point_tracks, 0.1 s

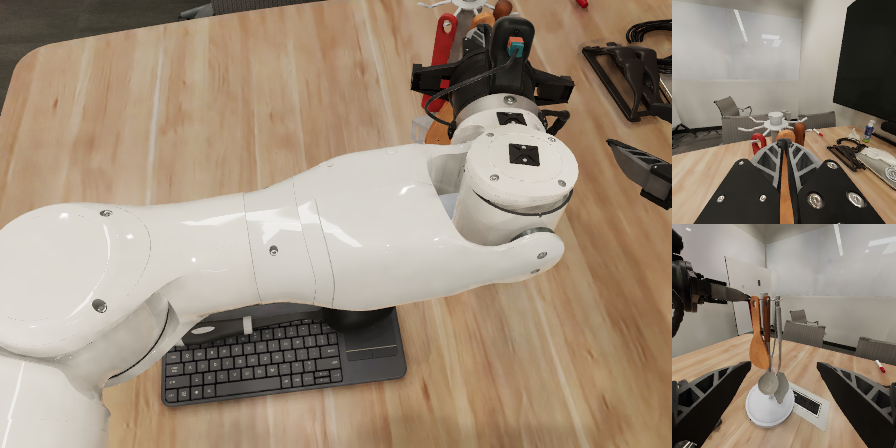R 330 -99 609, -62 -54 56, 77 -53 34, 82. L 154 -198 587, 12 -75 65, 99 11 -7, 0. Camera 800, 0 -55 -84
0: (752.2, 188.8, 0.541)
1: (609.5, 156.1, 0.591)
2: (664.3, 111.7, 0.627)
10: (488.3, 105.0, 0.508)
11: (491.7, 37.0, 0.586)
12: (472.5, 35.4, 0.588)

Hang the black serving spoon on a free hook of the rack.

0: (752.1, 188.8, 0.541)
1: (609.3, 156.3, 0.591)
2: (664.2, 111.8, 0.627)
10: (501.4, 104.1, 0.509)
11: (495.9, 35.5, 0.588)
12: (476.9, 34.7, 0.588)
